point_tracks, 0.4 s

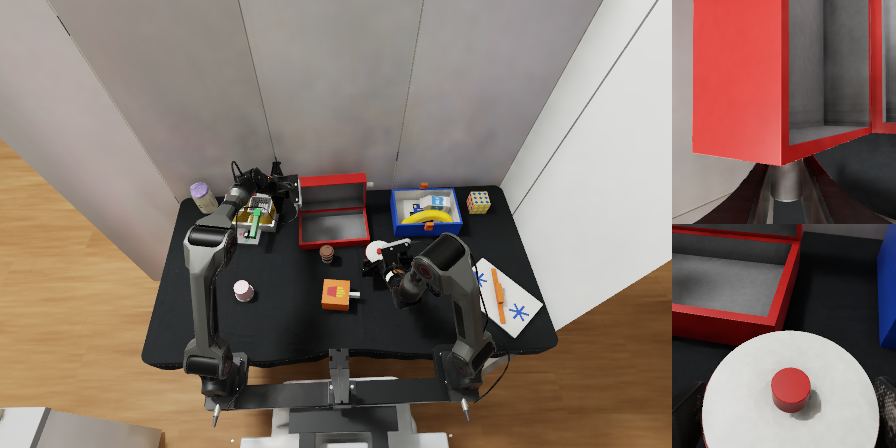R 138 95 1128, -22 -42 88, 96 -26 11, 88. L -153 -111 1180, 36 2 93, 8 99 -6, 16. Camera 1042, -3 -55 -83
0: (393.1, 274.5, 1.022)
1: (363.4, 258.5, 1.122)
2: (395.6, 249.5, 1.135)
10: (270.5, 185.9, 1.068)
11: (290.3, 195.7, 1.179)
12: (289.4, 185.0, 1.181)

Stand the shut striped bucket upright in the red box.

0: (392.0, 267.0, 0.995)
1: (366.2, 250.5, 1.095)
2: (386.2, 244.2, 1.105)
10: (270.5, 185.8, 1.068)
11: (290.1, 193.3, 1.180)
12: (289.6, 187.3, 1.181)
